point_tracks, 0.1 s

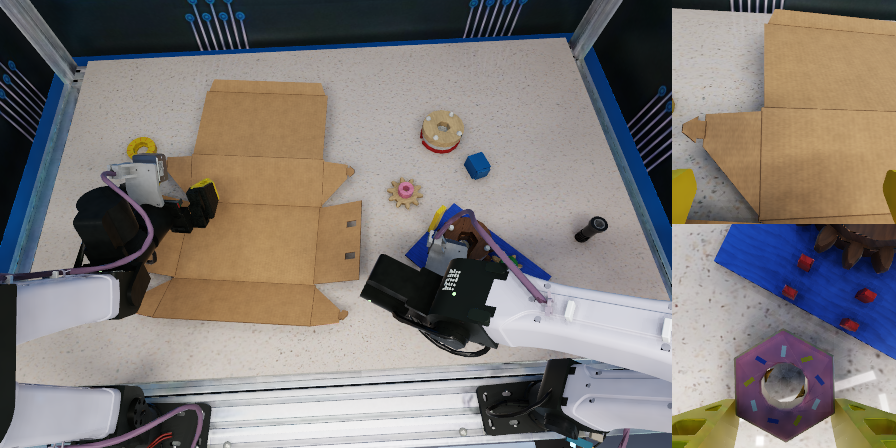R 143 121 661, 9 8 99, 96 24 -11, 45. L -269 -69 714, 19 -67 72, 98 6 -19, 93. Camera 696, -1 -42 -91
0: (437.0, 308.9, 0.542)
1: (405.5, 294.5, 0.665)
2: (445.9, 305.1, 0.658)
10: (144.4, 231.1, 0.628)
11: (210.6, 185.3, 0.703)
12: (151.3, 182.4, 0.725)

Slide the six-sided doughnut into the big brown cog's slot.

0: (439.7, 295.3, 0.549)
1: (422.7, 278.7, 0.672)
2: (456.0, 298.6, 0.658)
10: (144.4, 231.1, 0.628)
11: (210.6, 185.2, 0.703)
12: (151.3, 182.3, 0.725)
